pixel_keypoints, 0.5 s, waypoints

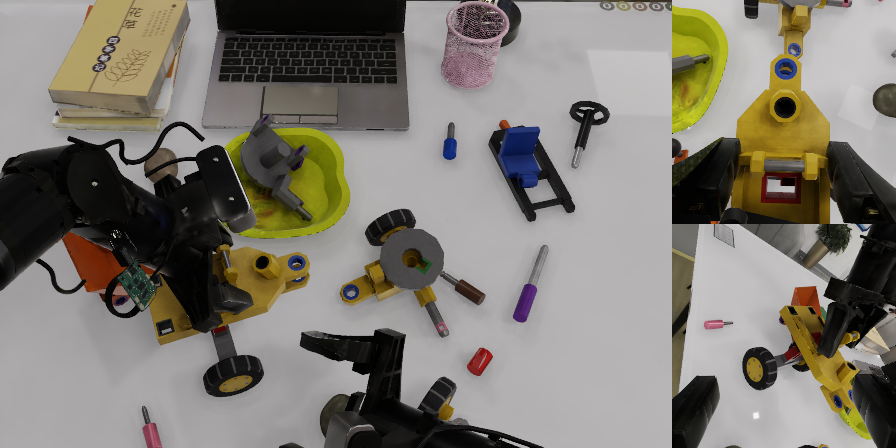R -26 152 592, -80 -20 57, 19 -98 -8, 87. L -108 46 683, 44 34 83, 34 79 -50, 54. Camera 726, 0 -56 -83

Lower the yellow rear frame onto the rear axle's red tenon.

R590841498458850498482669500 L309515487395599501387558472
